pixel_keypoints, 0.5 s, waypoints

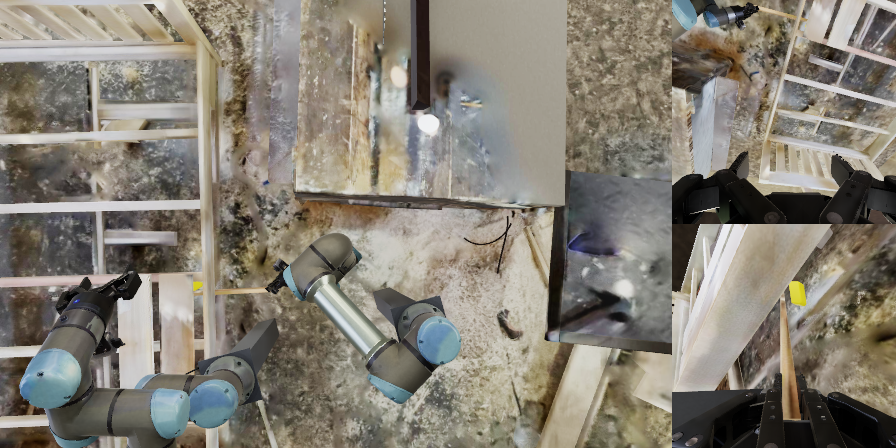R -288 277 1937, -66 40 63, 34 -58 74, 18. L -476 106 932, -17 -43 89, -96 27 -5, 88. Camera 1390, 2 -7 -100

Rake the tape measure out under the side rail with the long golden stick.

R448580502432595507434589500
